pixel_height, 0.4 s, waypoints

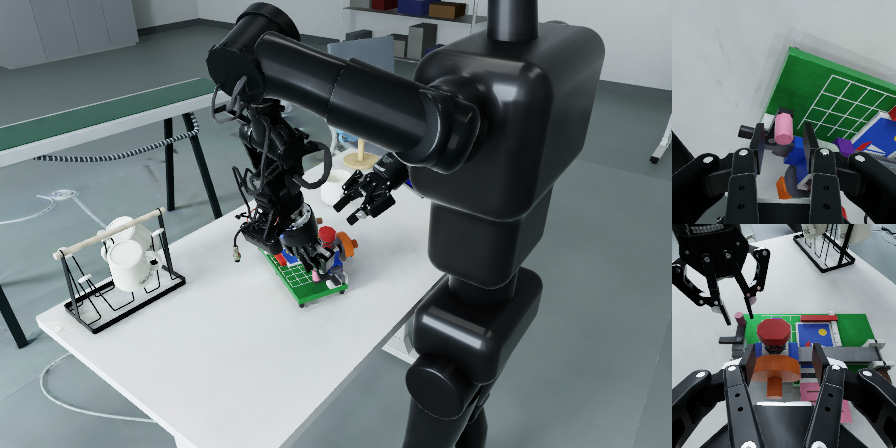R 16 557 964, -74 55 -38, -46 0 89, 59. L -43 621 848, 23 94 25, -74 0 67, 35. Camera 704, 0 52 86, 100 0 0

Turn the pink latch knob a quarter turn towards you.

R338223137496500505499 L316272079500500500501
